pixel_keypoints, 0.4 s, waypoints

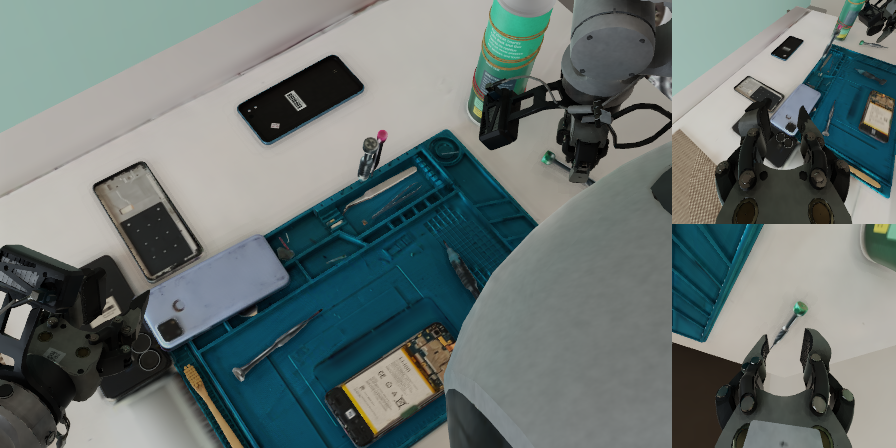R 300 -77 979, 11 50 86, 18 -86 48, 46. L -210 70 777, 36 -58 73, 93 32 -20, 34. Camera 858, 0 -48 -88

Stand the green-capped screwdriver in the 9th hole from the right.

R758311500742434502743373499 L174780465277651474223626473
